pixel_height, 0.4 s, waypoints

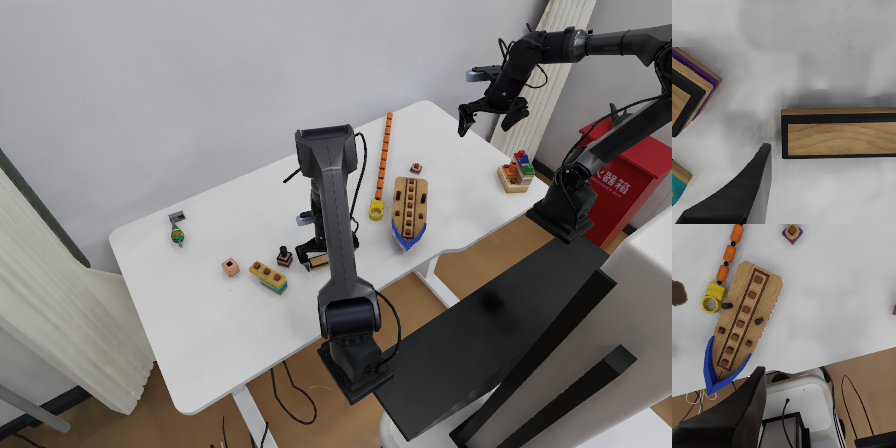R 355 632 832, -13 98 13, 96 9 28, 114. L -23 909 638, 1 100 -4, 94 0 34, 107. Camera 932, 0 77 64, 100 0 0

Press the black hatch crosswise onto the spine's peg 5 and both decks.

R484128300500500500501 L327258016504500501499
